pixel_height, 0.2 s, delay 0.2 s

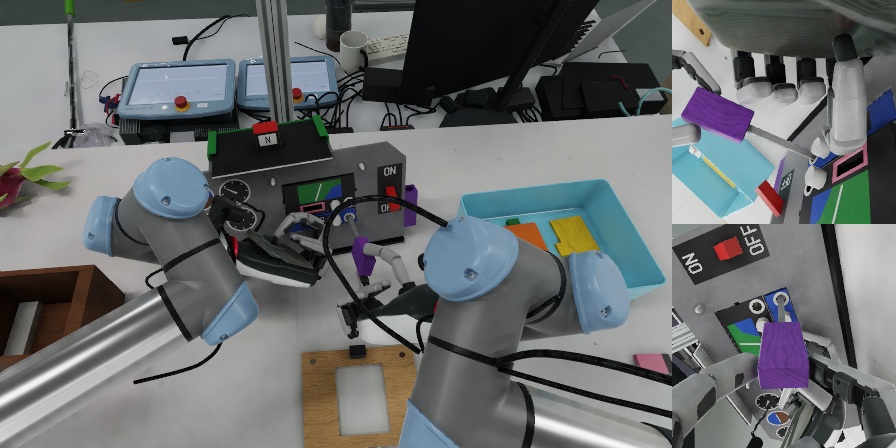R 55 660 336, -38 32 87, -24 87 -43, 36, tips -6 79 237, -4 137 227, -24 81 150, -42 83 144, -64 89 139. L -27 704 448, 61 13 78, 29 88 -38, 0, tips 8 115 218, 3 129 218, 19 91 151, 38 92 152, 53 88 141. Camera 794, 0 85 53, 100 -1 0

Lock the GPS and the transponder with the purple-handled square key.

R368264134491514535464t500500500i500500500 L320222090500500500500t500500500i500500500m500500500
